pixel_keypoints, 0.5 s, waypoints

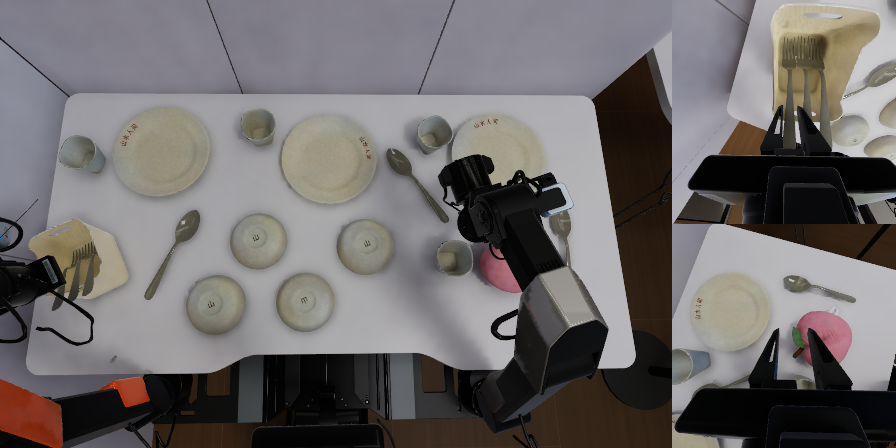R 330 -11 741, 66 -4 75, 30 93 -21, 34. L -482 101 706, -8 10 99, 88 -45 12, 20. Camera 850, 2 -23 -97

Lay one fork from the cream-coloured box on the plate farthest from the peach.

R658495500676469501689514499 L182594541238581534219596535
